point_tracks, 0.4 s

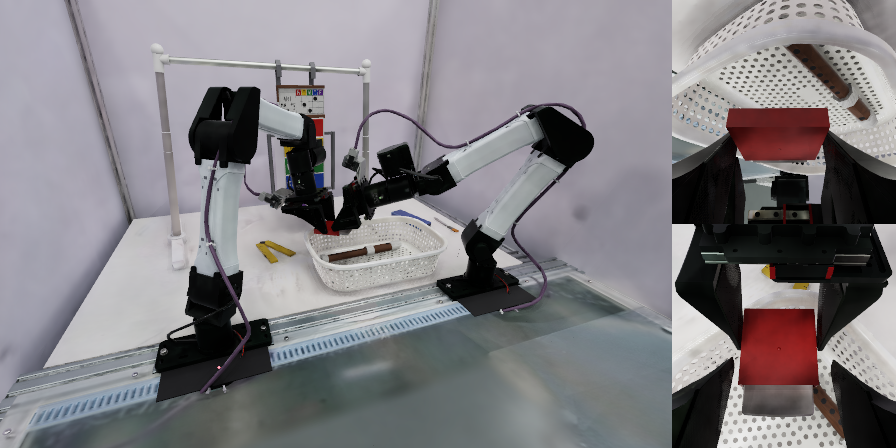R 11 -13 800, -89 22 40, 30 -37 88, 73. L -28 1 816, 17 93 32, 30 -36 89, 63. Camera 456, 0 -91 -40
0: (385.2, 207.7, 0.752)
1: (334.8, 225.8, 0.759)
2: (345.5, 212.8, 0.841)
10: (316.2, 179.3, 0.778)
11: (330.1, 218.9, 0.853)
12: (319.7, 230.3, 0.779)

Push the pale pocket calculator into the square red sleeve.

0: (403.7, 208.7, 0.739)
1: (353.0, 229.3, 0.748)
2: (362.2, 215.5, 0.830)
10: (315.7, 179.5, 0.779)
11: (326.5, 221.8, 0.836)
12: (321.1, 227.5, 0.799)
